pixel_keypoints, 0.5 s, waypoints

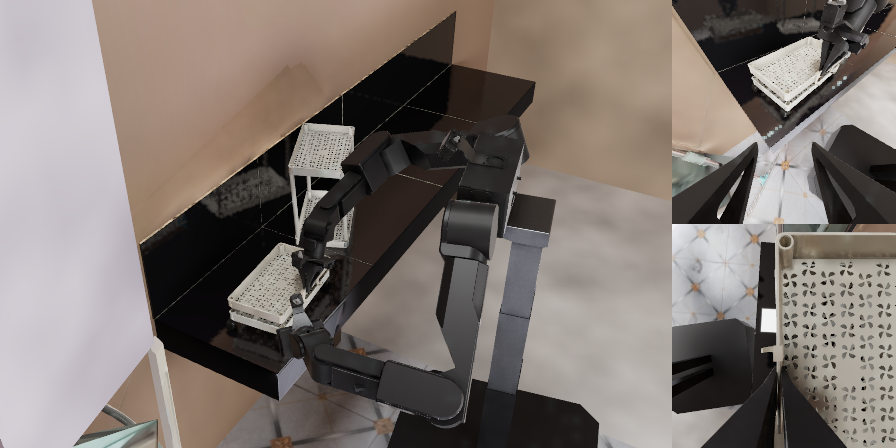R -77 171 2030, -19 96 19, -90 -25 36, 4. L -98 261 1793, -30 0 95, 93 -21 30, 60. Base. Camera 1380, 0 -83 -56

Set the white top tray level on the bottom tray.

R480532500479600498464592502 L472675500476657501442672499 B500500500
